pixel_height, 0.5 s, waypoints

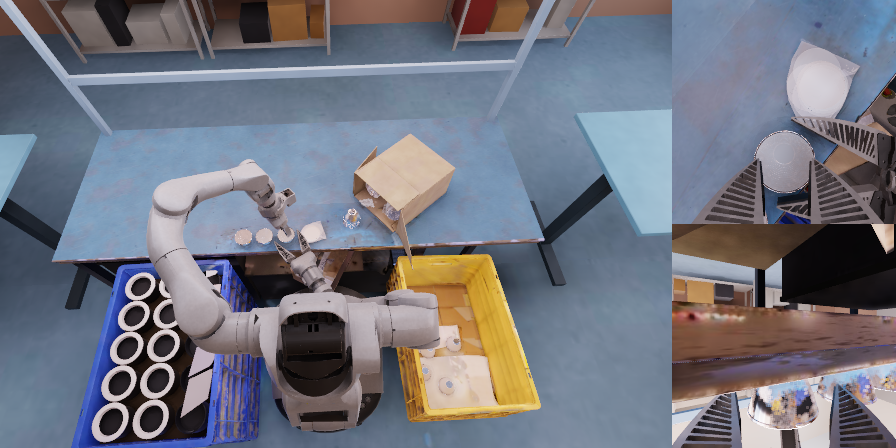R -205 1288 667, -54 5 84, -84 1 -54, 93. L -211 1236 678, 10 99 7, 67 -2 -74, 45. Camera 1318, 0 87 50, 100 0 0

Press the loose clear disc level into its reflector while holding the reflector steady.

R291243047500500501501 L281222136516509482551
